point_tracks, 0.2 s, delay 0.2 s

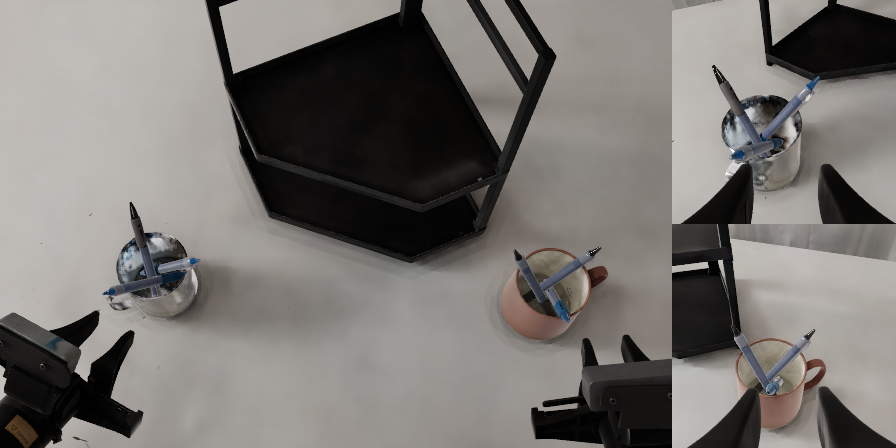R 250 118 798, -3 -64 77, 99 -11 -6, 32. L -226 109 857, 40 -54 74, 88 46 -14, 37. Camera 980, 0 -38 -92
0: (647.5, 463.4, 0.705)
1: (579.6, 355.5, 0.799)
2: (636.6, 349.8, 0.796)
10: (25.6, 420.2, 0.768)
11: (131.1, 348.5, 0.853)
12: (83.0, 320.9, 0.861)

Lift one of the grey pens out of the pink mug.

0: (634.1, 400.4, 0.713)
1: (557.3, 320.4, 0.817)
2: (610.1, 306.4, 0.815)
10: (77.8, 405.9, 0.772)
11: (192.5, 351.5, 0.848)
12: (151.2, 317.6, 0.864)
